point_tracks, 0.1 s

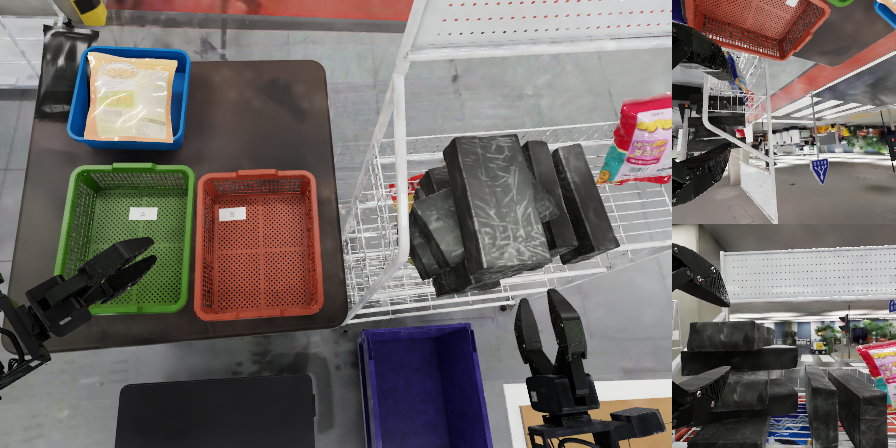R 301 104 653, -9 -94 33, -9 34 94, 76. L -269 37 648, 71 -50 49, 34 -37 -87, 79. Camera 867, 9 -32 -94
0: (557.3, 377.6, 0.613)
1: (554.2, 286.9, 0.608)
2: (520.8, 299.1, 0.698)
10: (74.7, 295.7, 0.589)
11: (154.8, 237.5, 0.605)
12: (156.5, 258.9, 0.691)

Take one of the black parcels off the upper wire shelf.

0: (545.5, 363.4, 0.617)
1: (544.1, 273.0, 0.612)
2: (511.8, 286.7, 0.701)
10: (74.7, 295.8, 0.589)
11: (154.8, 237.5, 0.605)
12: (156.5, 259.0, 0.692)
